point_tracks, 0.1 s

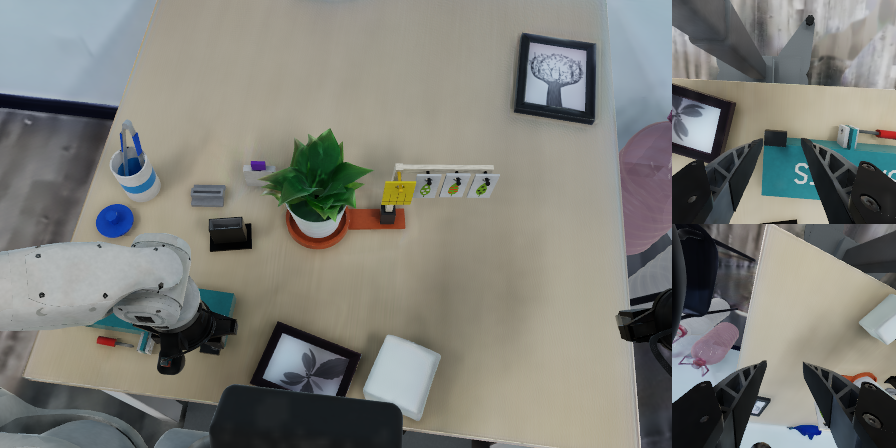R 409 120 799, -8 11 99, -98 19 -10, 43. L -216 187 932, 0 49 87, -100 -7 4, 46. Camera 988, 0 -43 -90
0: (697.7, 316.3, 0.680)
1: (658.3, 307.4, 0.802)
2: (615.3, 317.0, 0.796)
10: (182.8, 314.7, 0.828)
11: (179.4, 340.3, 0.934)
12: (220.6, 343.5, 0.931)

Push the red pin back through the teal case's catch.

0: (697.5, 316.1, 0.680)
1: (657.9, 307.4, 0.802)
2: (615.4, 316.9, 0.796)
10: (171.8, 314.1, 0.826)
11: (179.4, 341.0, 0.931)
12: (205.0, 340.5, 0.931)
